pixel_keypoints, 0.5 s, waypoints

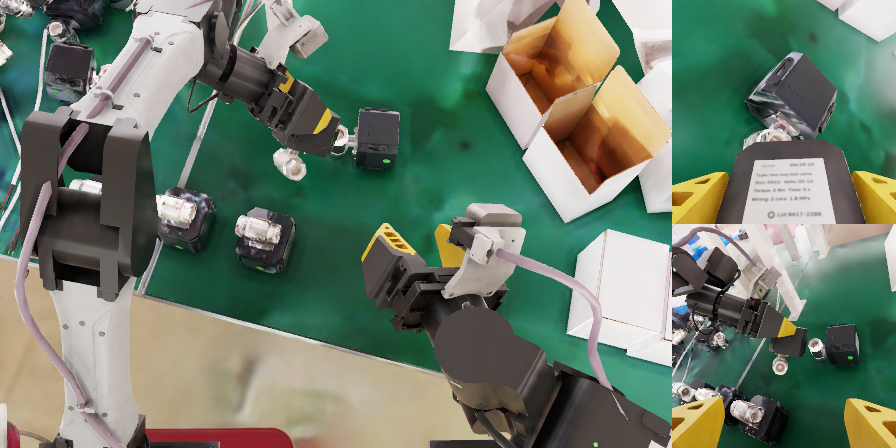R 76 12 648, -30 -74 61, 89 1 45, 59. L -33 -148 870, 74 26 62, 45 49 -75, 62. Camera 864, 2 -36 -93

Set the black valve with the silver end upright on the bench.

R599629580530473562587487566 L411278425518309417489351408
